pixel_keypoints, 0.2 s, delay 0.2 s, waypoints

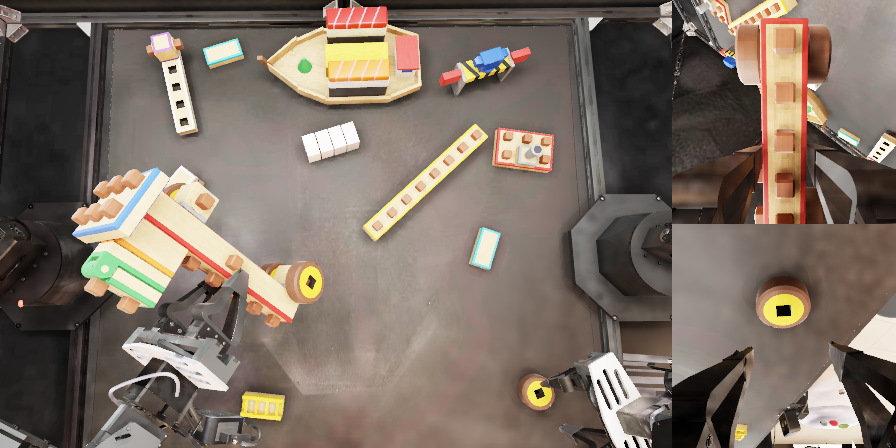R 321 260 595, -26 24 94, 34 93 -14, 58. L -117 62 459, 44 -64 63, -76 11 64, 31. Camera 697, 0 -13 -99

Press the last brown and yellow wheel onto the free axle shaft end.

R804779535716714530739795532 L319725499389584479400583523
